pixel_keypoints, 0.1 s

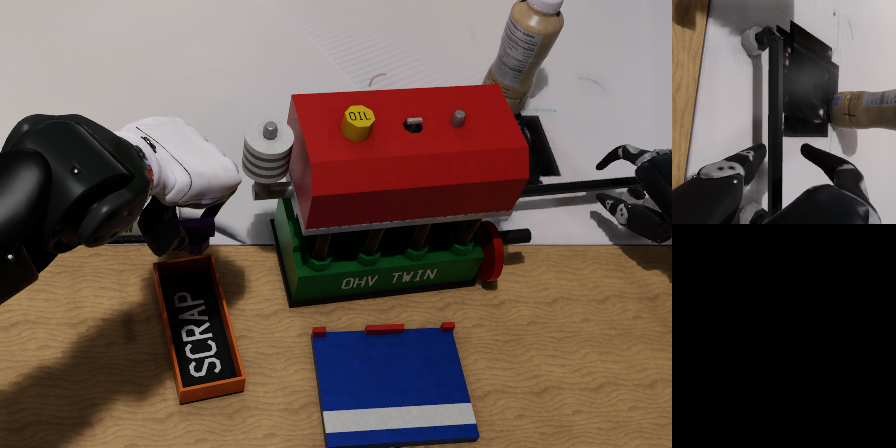R 308 -50 989, -58 -10 81, -5 -99 -16, 26, tips -1 92 171, -1 139 178, -14 100 120, -32 100 119, -50 103 119. L -122 7 731, -12 59 80, 54 -64 55, 22, tips -1 100 164, -4 141 174, 7 102 116, 26 106 115, 44 111 111. Camera 759, 16 -60 -78

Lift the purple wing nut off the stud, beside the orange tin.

R854447500763470501763403500t500501500i500499500 L332400520344523509329545525t500500500
